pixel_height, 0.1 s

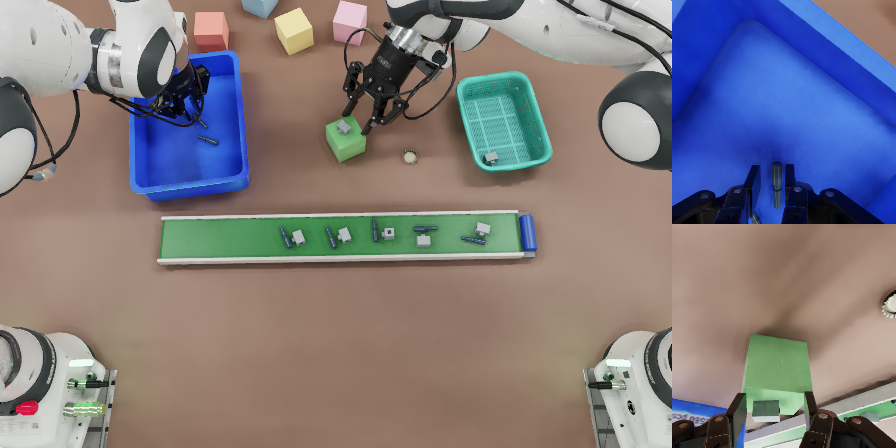R 25 962 564, -49 73 -47, 68 -1 -73, 49. L -320 1003 616, 0 100 0, 71 0 70, 22. Camera 1038, -2 94 34, 100 2 0

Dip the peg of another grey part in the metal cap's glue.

R352124078497499504499 L192111034500500500501
